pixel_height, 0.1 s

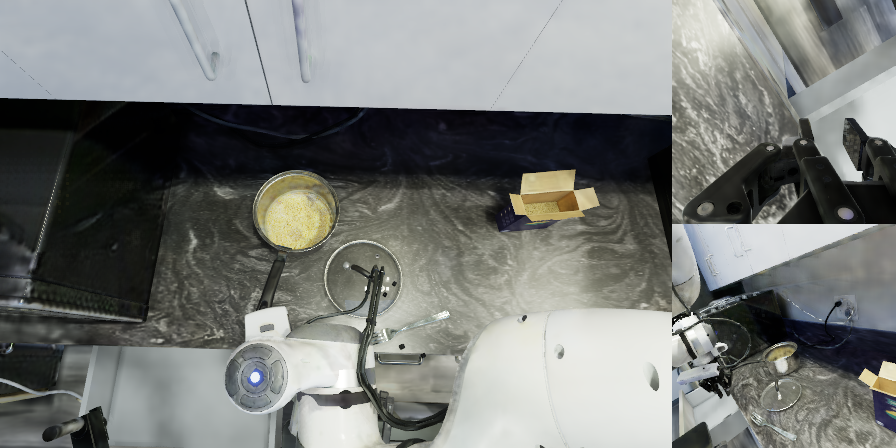R -89 785 -33, -1 100 0, -55 -1 -83, 29. Camera 842, 0 95 30, 100 0 0

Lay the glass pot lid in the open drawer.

R321326084502499498501
